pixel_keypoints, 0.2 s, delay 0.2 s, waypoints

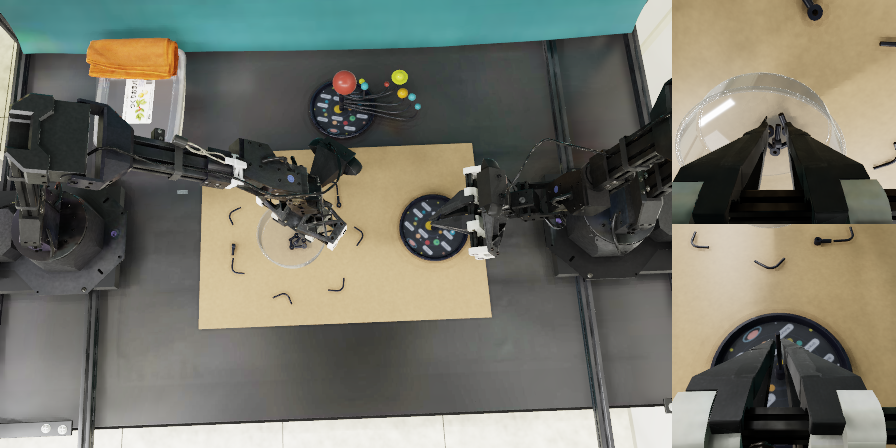R 175 -7 1058, -86 16 49, 0 -95 30, 1. L -57 6 1081, 0 30 95, 83 53 -17, 10. Camera 1066, -1 -29 -96

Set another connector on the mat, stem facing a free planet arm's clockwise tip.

R668477499600500500600488499 L466471502476510502465498501
